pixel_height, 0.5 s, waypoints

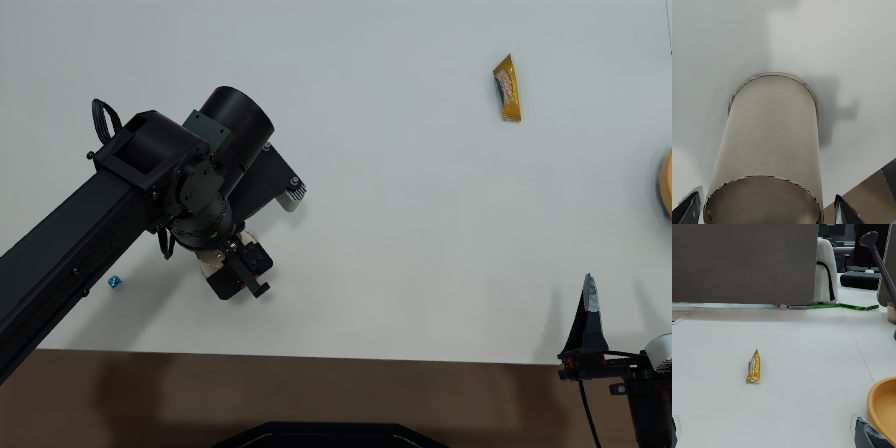R 289 633 100, -8 4 100, 100 1 8, 88. L -127 694 153, -1 100 -2, 62 -1 -78, 67. Camera 789, 0 97 24, 100 0 0

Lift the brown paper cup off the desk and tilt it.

R636285156 L220246080500500500499
